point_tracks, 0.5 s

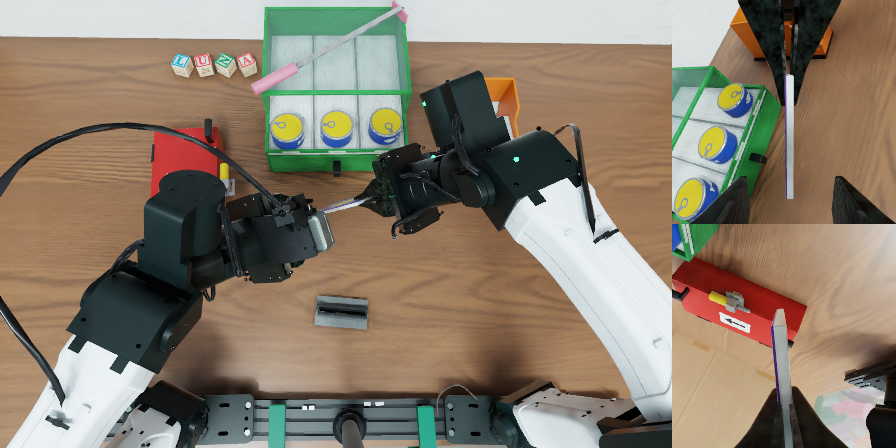R 38 -34 593, -66 12 74, 31 95 11, 5. L -35 -6 555, 68 -29 67, 30 95 11, 41. Camera 785, 3 -32 -95
0: (437.0, 181.8, 0.504)
1: (361.1, 190.5, 0.592)
2: (366.5, 207.7, 0.594)
10: (228.6, 250.6, 0.475)
11: (315.9, 241.9, 0.558)
12: (301.3, 196.7, 0.552)

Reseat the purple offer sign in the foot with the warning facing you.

0: (437.1, 181.6, 0.504)
1: (361.7, 191.9, 0.592)
2: (366.0, 205.9, 0.594)
10: (257.0, 238.1, 0.501)
11: (334.7, 229.5, 0.586)
12: (320.8, 187.2, 0.579)
